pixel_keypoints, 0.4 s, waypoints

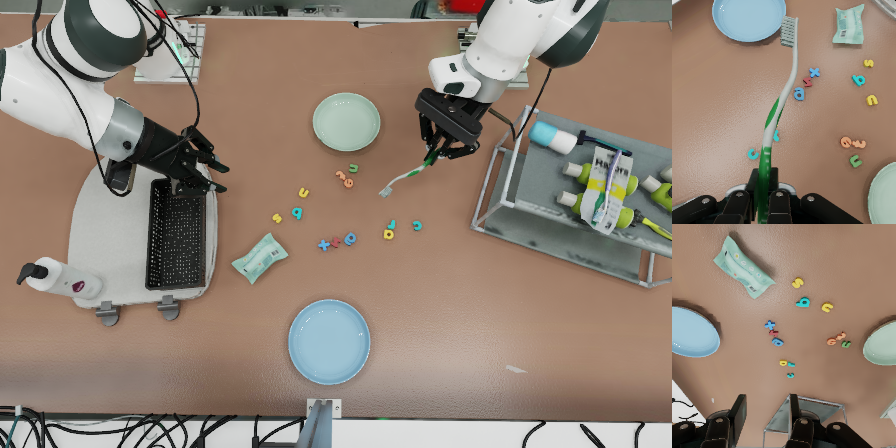R -222 -87 773, 59 30 75, 4 -94 34, 40. L 200 -139 833, -24 56 80, -75 -63 21, 12. Camera 1035, 1 -33 -95

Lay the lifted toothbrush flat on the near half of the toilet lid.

R397366471440430489440392488 L571350506540403507546413508
